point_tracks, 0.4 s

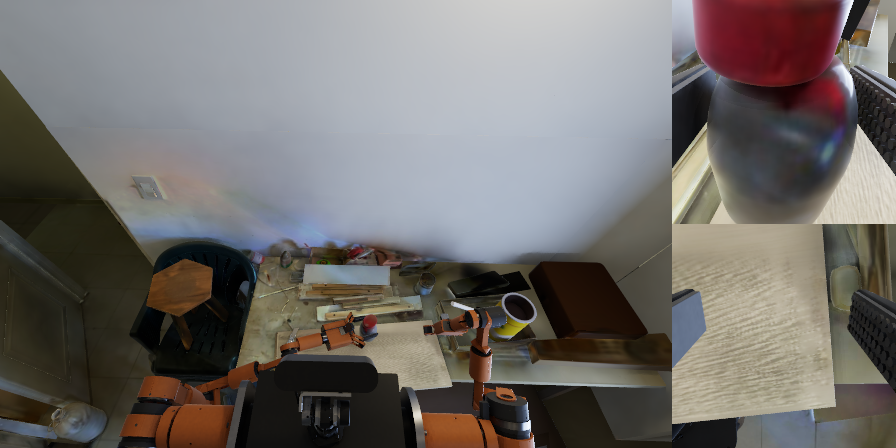R 386 419 1149, -1 45 89, 100 3 0, 72. L 134 381 1120, 90 -7 44, 35 71 -61, 64. Camera 1319, 1 -66 -75
0: (447.3, 328.8, 1.042)
1: (424.6, 332.7, 1.149)
2: (448.5, 333.4, 1.149)
10: (343.3, 333.1, 1.068)
11: (376.6, 336.3, 1.094)
12: (367.0, 315.8, 1.146)

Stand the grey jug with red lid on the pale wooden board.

0: (446.9, 329.3, 1.041)
1: (424.2, 333.1, 1.149)
2: (448.1, 333.8, 1.149)
10: (344.3, 335.6, 1.092)
11: (374.5, 333.4, 1.131)
12: (369.8, 323.4, 1.157)
